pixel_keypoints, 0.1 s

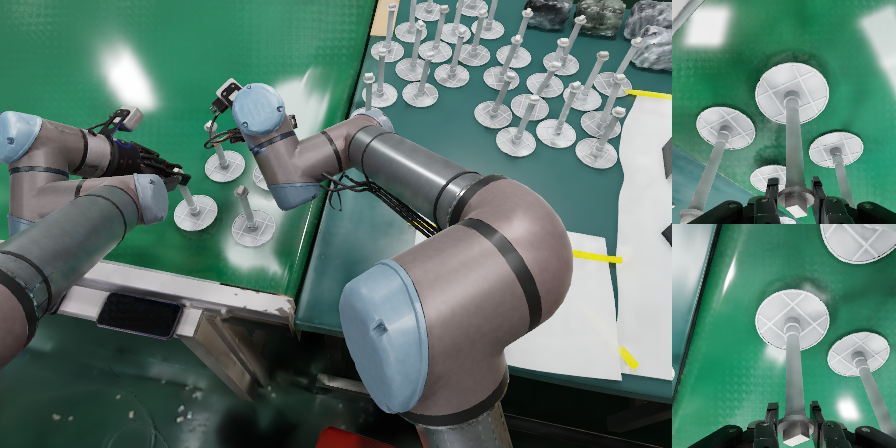R -153 -192 986, -13 -8 99, -96 25 -11, 28. L -314 -100 931, 50 8 86, -64 -64 43, 28. Camera 880, -4 -53 -85

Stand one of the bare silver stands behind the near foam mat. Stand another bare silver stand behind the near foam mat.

R425342476431352478422355481 L286397477339411473343420486
